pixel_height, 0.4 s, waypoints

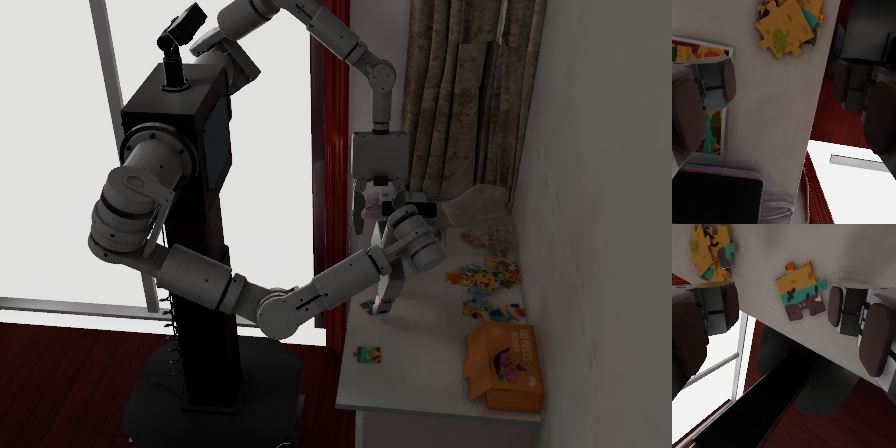R 104 1225 1478, -7 86 50, 12 50 -86, 92. L 120 1201 1729, 0 97 -22, -100 0 -3, 101. Camera 1284, 0 56 83, 100 0 0

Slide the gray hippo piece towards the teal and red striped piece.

R373290045500500500465 L378229083500500500499
